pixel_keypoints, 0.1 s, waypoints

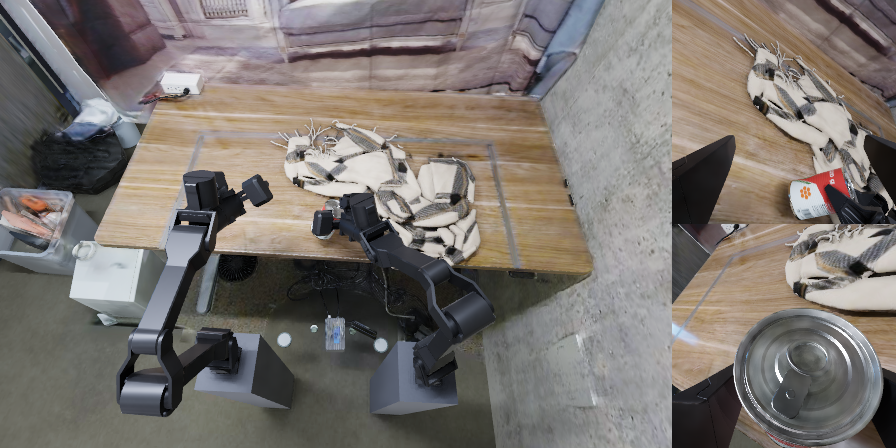R -14 -28 963, -55 -33 77, 82 -5 57, 62. L -202 -77 845, 32 -44 84, 80 -34 -49, 86. Camera 942, 0 -50 -87

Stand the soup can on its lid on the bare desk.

R524498498490472502502476483 L393492523436440505414472519
